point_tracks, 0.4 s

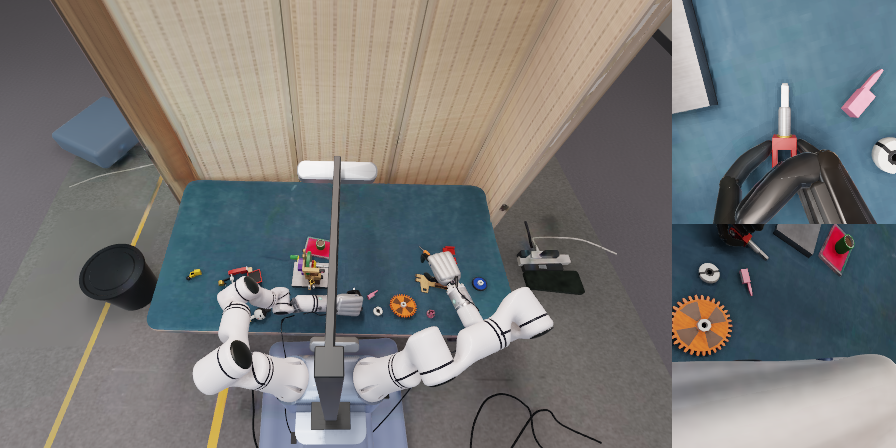R 309 153 1203, -58 19 79, -22 -97 7, 34, tips -25 94 124, -43 121 147, -35 73 84, -48 74 69, -61 80 56. L 58 304 1345, 4 38 93, 97 20 -13, 22, tips 26 92 113, 52 116 136, 44 73 82, 57 75 69, 70 80 55. Camera 1303, 1 -54 -84
0: (453.6, 264.7, 1.107)
1: (426.3, 275.5, 1.201)
2: (422.6, 260.3, 1.205)
3: (-0.025, 0.094, 0.124)
4: (-0.043, 0.121, 0.147)
5: (-0.035, 0.073, 0.084)
6: (-0.048, 0.074, 0.069)
7: (-0.061, 0.080, 0.056)
10: (350.7, 296.1, 1.234)
11: (356.1, 303.0, 1.342)
12: (345.6, 300.5, 1.348)
13: (0.026, 0.092, 0.113)
14: (0.052, 0.116, 0.136)
15: (0.044, 0.073, 0.082)
16: (0.057, 0.075, 0.069)
17: (0.070, 0.080, 0.055)

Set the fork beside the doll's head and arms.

0: (453.6, 264.6, 1.107)
1: (426.5, 276.3, 1.201)
2: (422.4, 259.5, 1.205)
4: (-0.043, 0.120, 0.147)
10: (350.4, 294.5, 1.214)
11: (352.7, 301.0, 1.324)
12: (347.6, 299.8, 1.326)
